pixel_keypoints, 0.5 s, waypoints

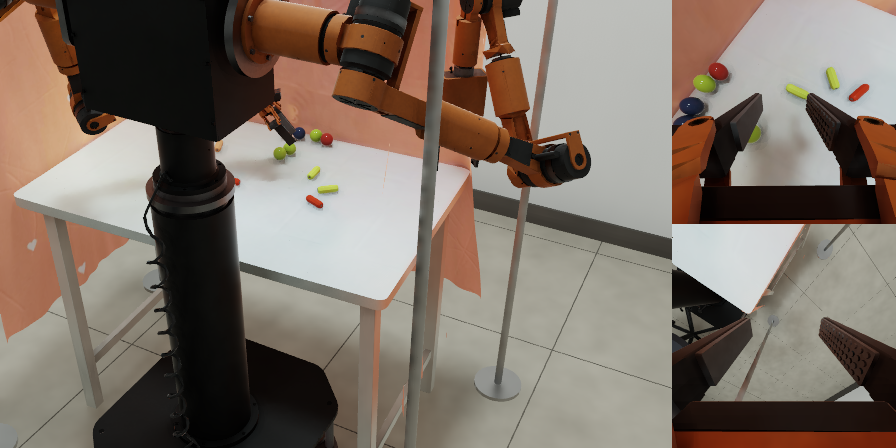R 226 -109 1595, -1 84 54, 98 -11 19, 72. L -113 -220 2075, 59 68 44, 4 52 -85, 50. Camera 1056, 0 -84 -55

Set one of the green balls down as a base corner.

R623329500595418500640411500 L409332513440384531429370523
